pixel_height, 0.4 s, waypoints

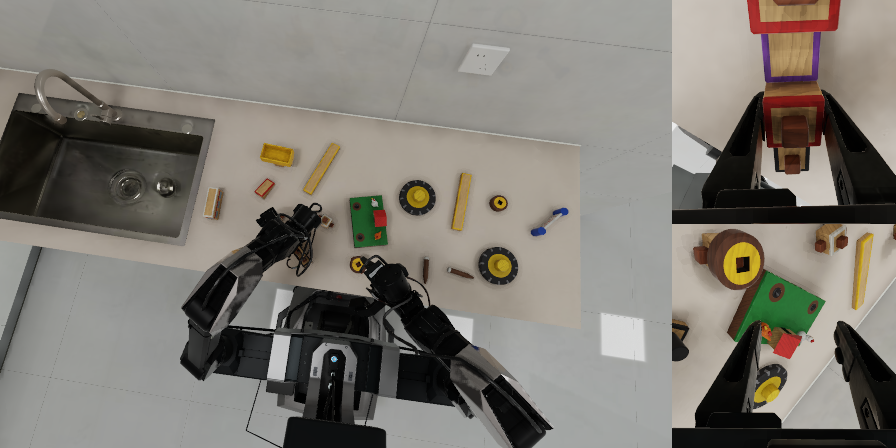R 83 798 38, -39 77 51, -52 -64 57, 47. L -139 876 111, -11 98 15, 81 0 59, 31. Camera 950, -1 98 19, 100 1 0

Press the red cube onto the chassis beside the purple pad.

R369266152500500500501 L291243063498500501469
